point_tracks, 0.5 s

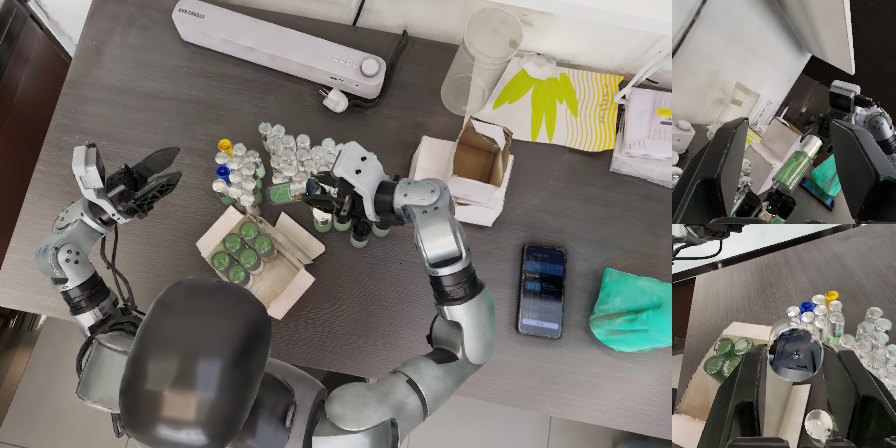R -31 -49 783, -87 -14 46, 36 -82 43, 29. L -221 -80 756, 85 -49 -22, 23 70 -68, 47. Camera 975, 0 -23 -97
0: (392.2, 199.8, 0.727)
1: (307.2, 203.2, 0.772)
2: (320.4, 175.7, 0.793)
10: (107.2, 208.4, 0.782)
11: (174.7, 181.1, 0.733)
12: (173.1, 150.0, 0.778)

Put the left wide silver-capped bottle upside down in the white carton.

0: (406.7, 209.0, 0.734)
1: (319.8, 181.8, 0.715)
2: (326.8, 164.4, 0.732)
10: (157.0, 179.7, 0.796)
11: (205.3, 157.0, 0.711)
12: (219.2, 127.0, 0.759)
